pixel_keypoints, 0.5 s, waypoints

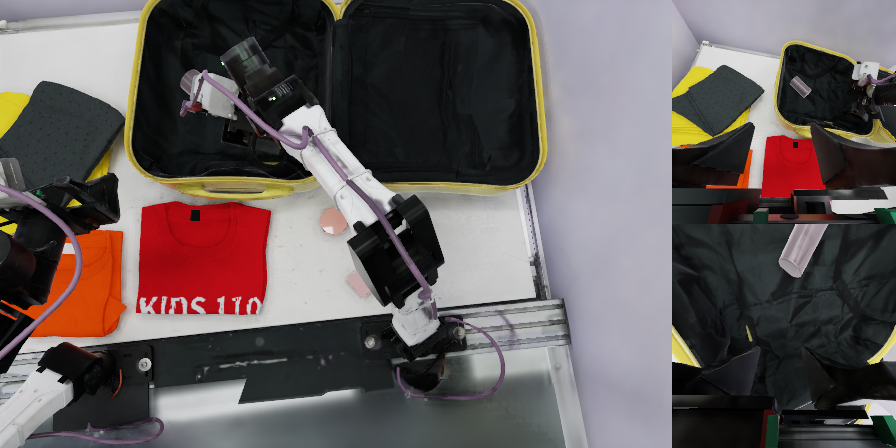R -127 -195 808, -40 -18 90, 21 -97 -10, 68. L -385 -64 657, -2 -89 46, 97 -13 -21, 91. Camera 885, 0 -20 -98

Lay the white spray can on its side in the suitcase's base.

R481358426467407448463327441 L226546500
